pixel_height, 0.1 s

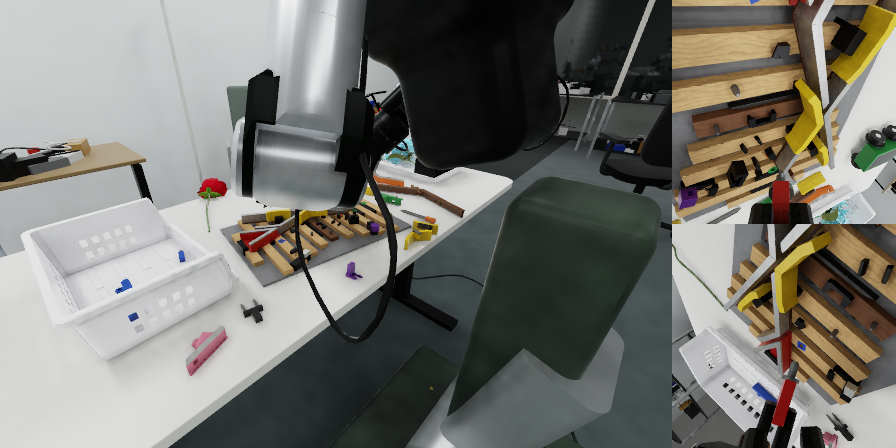R 2 270 746, -72 70 -4, 65 65 -40, 20. L -61 299 709, 7 82 57, -60 -42 68, 10. Camera 447, 0 48 88, 100 0 0

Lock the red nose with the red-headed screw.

R336177175508492503500 L307193148497500501490
